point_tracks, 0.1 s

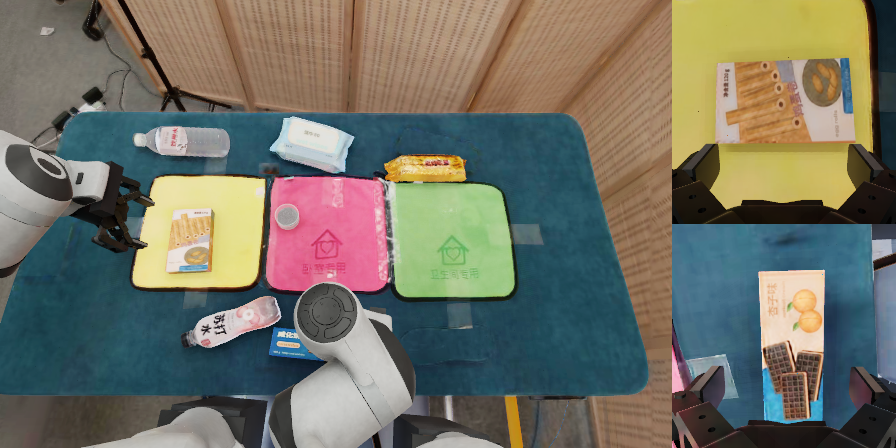R 3 227 728, 4 39 92, -12 91 -39, 85. L -393 0 785, 37 34 86, 2 93 -38, 85. Camera 850, 0 -37 -93
0: (334.6, 334.8, 0.618)
1: (340.6, 315.0, 0.748)
2: (333.9, 371.8, 0.708)
10: (92.2, 201.3, 0.682)
11: (141.6, 248.3, 0.766)
12: (150.1, 201.2, 0.805)

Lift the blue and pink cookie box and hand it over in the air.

0: (345.1, 341.9, 0.620)
1: (349.4, 320.1, 0.750)
2: (344.8, 377.0, 0.711)
10: (92.3, 201.2, 0.682)
11: (141.6, 248.3, 0.766)
12: (150.1, 201.2, 0.805)
